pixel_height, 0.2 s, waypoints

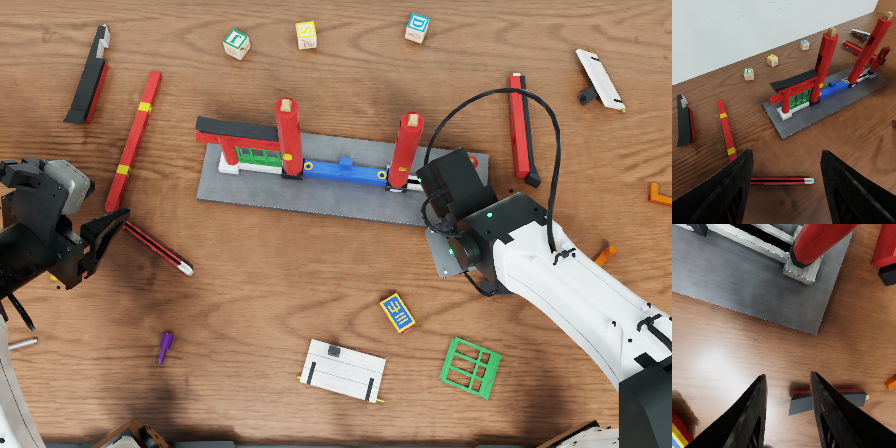R 191 813 264, 15 94 30, 94 -23 25, 34. L -253 665 259, 52 49 70, 80 1 -60, 54. Camera 885, 1 94 33, 100 -1 0

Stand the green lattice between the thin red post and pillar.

R459267063486477494501 L103204219500500500499
